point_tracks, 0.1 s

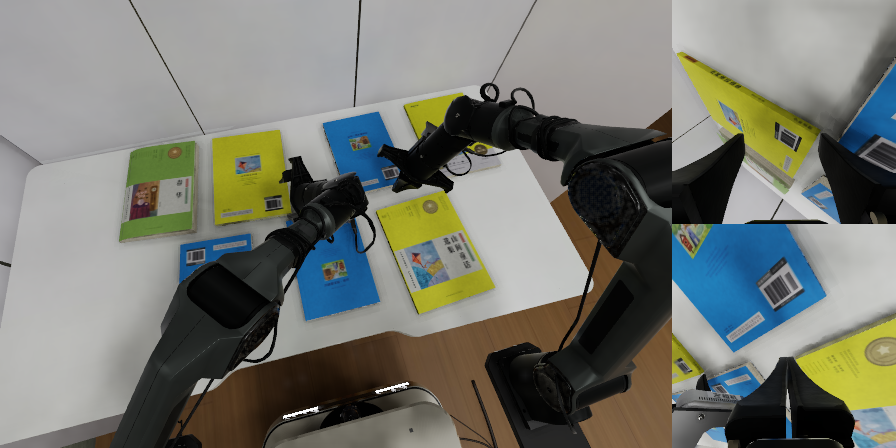R 134 -83 692, -35 37 86, 89 43 17, 0. L -102 -56 703, -55 -5 84, 20 96 19, 70. Camera 664, 0 -40 -92
0: (431.8, 155.1, 0.588)
1: (394.2, 183.7, 0.690)
2: (402.1, 187.9, 0.693)
10: (316.8, 197.3, 0.602)
11: (294.4, 218.0, 0.711)
12: (285.0, 178.2, 0.694)

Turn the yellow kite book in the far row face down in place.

0: (431.7, 155.1, 0.588)
1: (394.2, 183.8, 0.690)
2: (402.1, 187.9, 0.693)
10: (315.7, 196.9, 0.603)
11: (293.2, 217.5, 0.712)
12: (283.8, 177.4, 0.694)
